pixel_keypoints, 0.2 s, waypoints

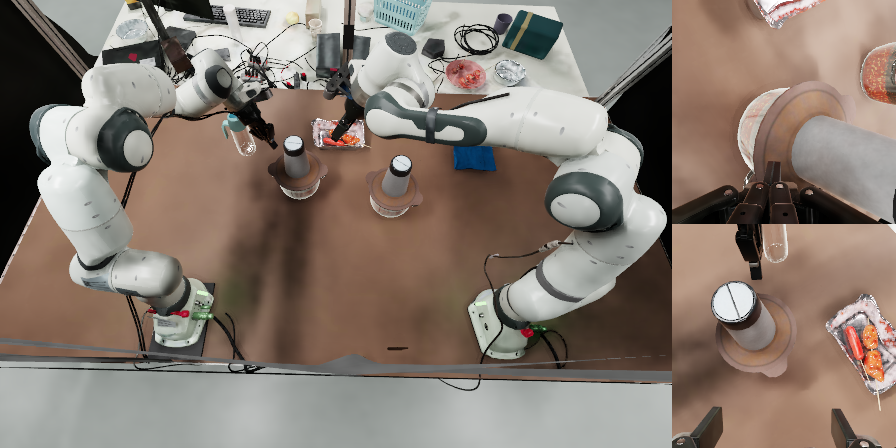R 19 -287 977, -33 25 91, 52 -76 40, 88. L -225 -286 1155, 50 62 61, 71 11 -70, 0. Camera 1110, 1 -42 -91

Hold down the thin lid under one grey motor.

R496330517475382513489344512 L417341500441380500438381500
